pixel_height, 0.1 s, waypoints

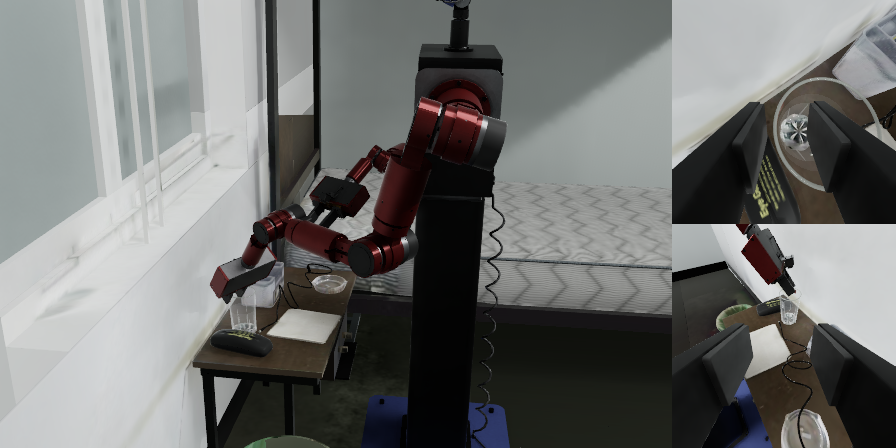R -51 672 1850, -58 53 -62, -73 0 68, 44. L -261 792 1654, -36 79 49, 73 -8 68, 29. Camera 913, 0 34 94, 100 0 0

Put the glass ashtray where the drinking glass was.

R318223241500500500499 L238276179501500502525
